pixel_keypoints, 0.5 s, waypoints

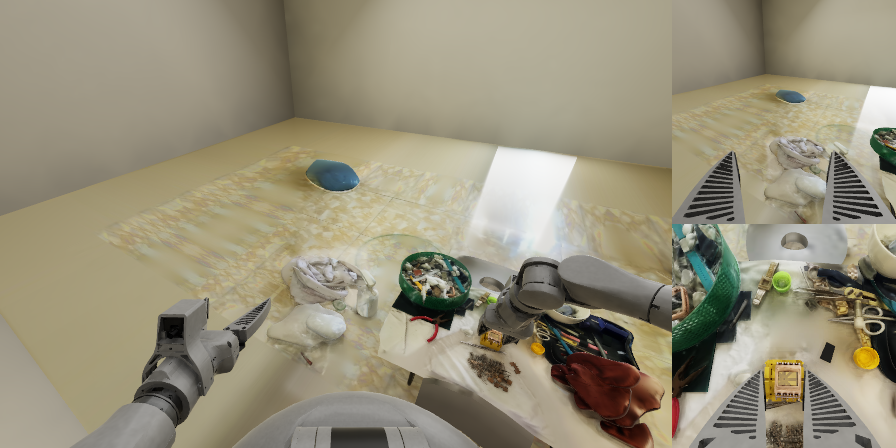R 450 321 779, 16 63 76, 88 26 -39, 51. L -204 165 560, 3 -23 97, 100 0 -3, 119. Base. Camera 736, -2 -83 -56

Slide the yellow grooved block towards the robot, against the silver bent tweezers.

R669649489644664488668678491 L374675500
